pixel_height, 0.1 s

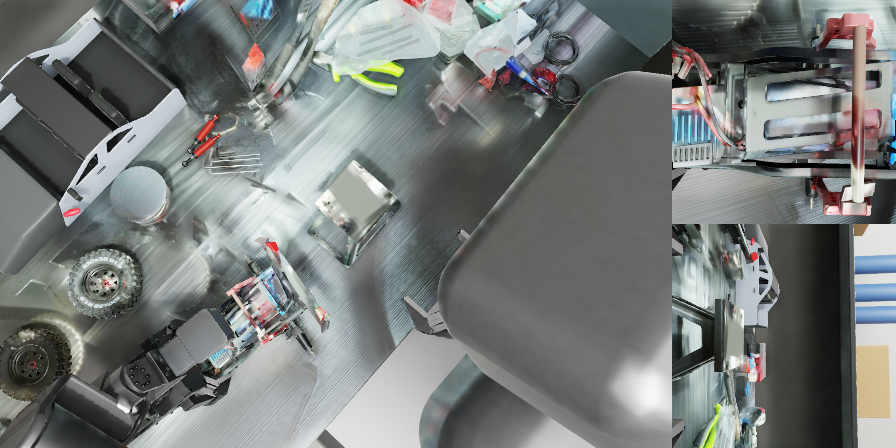R 113 797 112, -75 0 66, 66 0 75, 106. L -179 871 -14, 28 94 21, 60 0 -80, 76. Camera 898, 0 98 19, 100 0 0

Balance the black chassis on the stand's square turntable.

R423258100500500500499 L204356046500500500459
